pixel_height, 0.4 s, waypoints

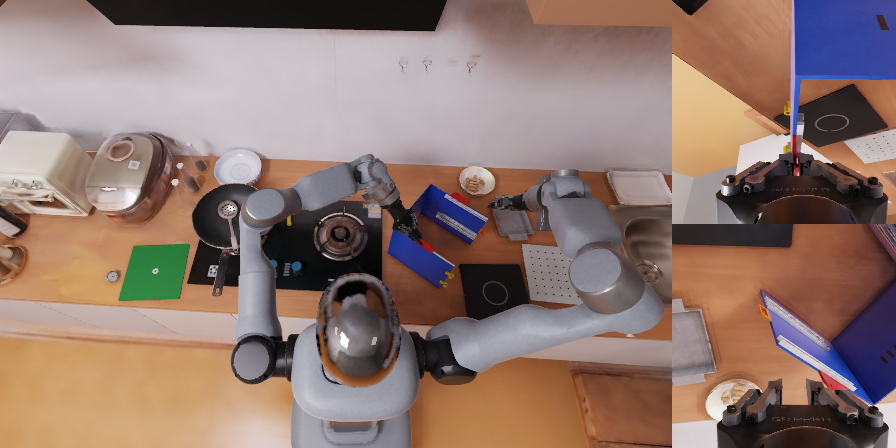R 493 996 622, -20 88 43, -98 -21 -4, 24. L 254 1049 520, 59 64 -49, 64 0 77, 6. Camera 1257, -2 87 49, 100 2 0

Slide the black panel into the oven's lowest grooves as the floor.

R502216250499534510501 L421243209500500500494
